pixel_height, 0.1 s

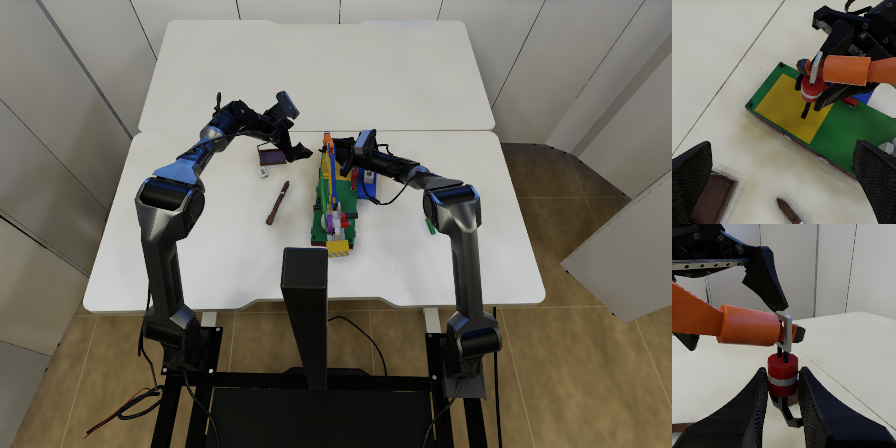R -1 808 706, -92 0 39, 39 0 92, 20. L -82 775 699, 58 72 38, 49 7 -87, 99. Camera 968, 2 87 50, 100 -2 0

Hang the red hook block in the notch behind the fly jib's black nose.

R329147155500500500488 L298139193500500500501
